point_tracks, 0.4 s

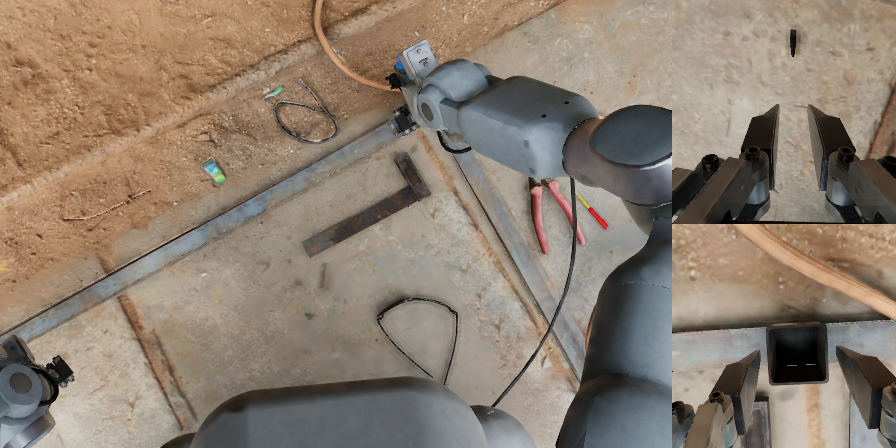R 122 -175 1468, -13 -2 99, 87 -48 10, 52. L -410 233 1307, -9 10 99, 76 -64 13, 18. Camera 1436, 0 -21 -98
0: (426.0, 110.0, 1.349)
1: (390.6, 128.3, 1.464)
2: (428.4, 108.0, 1.471)
10: (38.1, 389.2, 1.188)
11: (68.3, 373.8, 1.309)
12: (47.6, 391.0, 1.304)

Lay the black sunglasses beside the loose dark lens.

0: (428.6, 104.4, 1.317)
1: (391.9, 124.2, 1.432)
2: (431.1, 102.8, 1.440)
10: (38.1, 389.1, 1.188)
11: (68.5, 373.6, 1.309)
12: (47.5, 391.0, 1.304)
